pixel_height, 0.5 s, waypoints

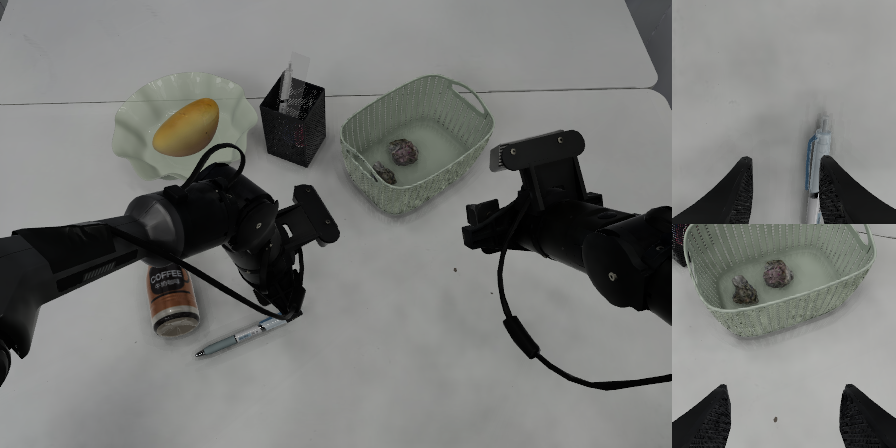R 183 517 328, -20 73 66, 96 0 29, 53. L -74 627 287, 8 99 10, 49 5 -87, 32. Camera 695, 0 86 51, 100 0 0

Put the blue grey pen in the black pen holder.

R499207178500500500501 L280301061489508510501
